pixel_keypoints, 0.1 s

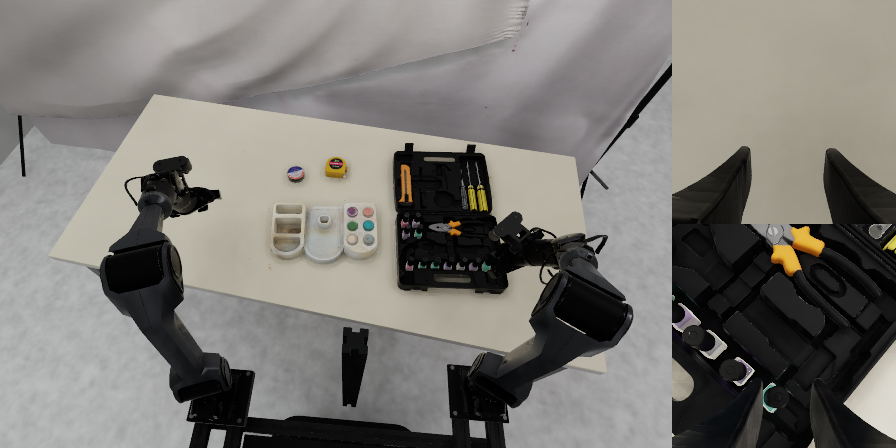R 394 71 972, -25 8 96, 78 -57 25, 26. L -358 -41 994, -8 17 98, 97 -22 11, 39. Camera 962, -2 -51 -86

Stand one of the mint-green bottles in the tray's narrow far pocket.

R693544500653551501663538499 L344459500371471500345479499
